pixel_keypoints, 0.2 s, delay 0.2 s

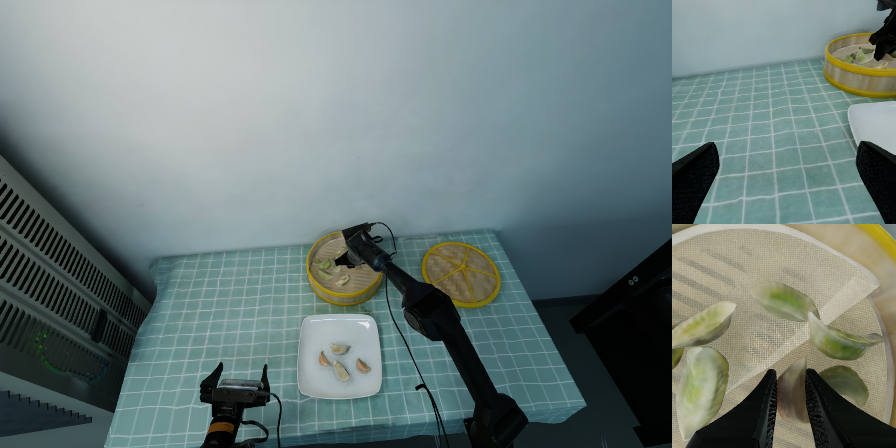R 64 127 1084, 0 33 94, 95 -28 10, 20. L -225 350 765, 1 -49 87, 100 7 2, 99. Camera 953, -3 -66 -75

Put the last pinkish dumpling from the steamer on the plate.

R521541399514551414523549412 L392794500
